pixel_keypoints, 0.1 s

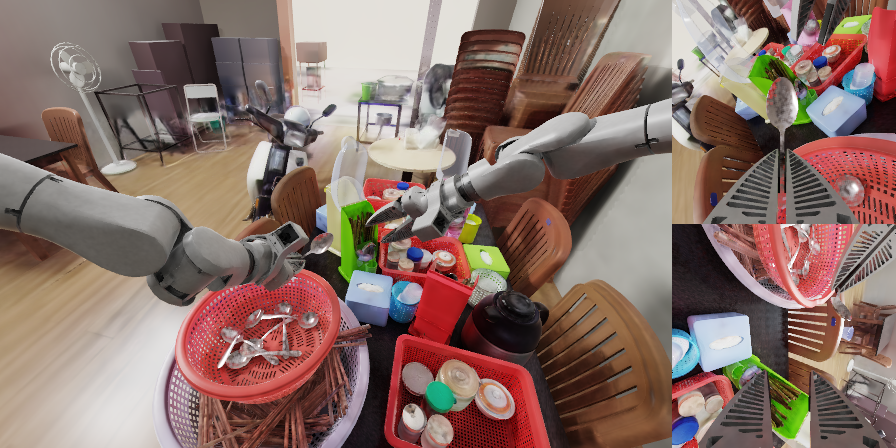R 109 18 700, -59 35 73, -70 -67 -25, 53. L -92 89 661, 25 12 96, 58 78 -25, 7. Base. Camera 746, 1 -81 -58

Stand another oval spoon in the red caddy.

R580484491551527489531493490 L445553504470556505465547502 B500500500
